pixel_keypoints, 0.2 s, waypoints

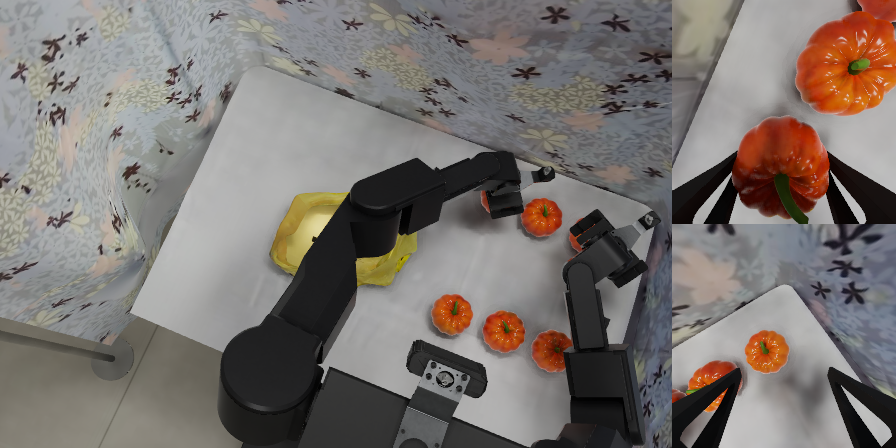R 556 43 1216, 45 -7 89, 58 78 -23, 99. L 365 -61 1326, 23 24 94, 16 95 -28, 77. Camera 1297, 1 -29 -96

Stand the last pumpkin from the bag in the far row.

R768541500751495501792568499 L664442512667504509655430514
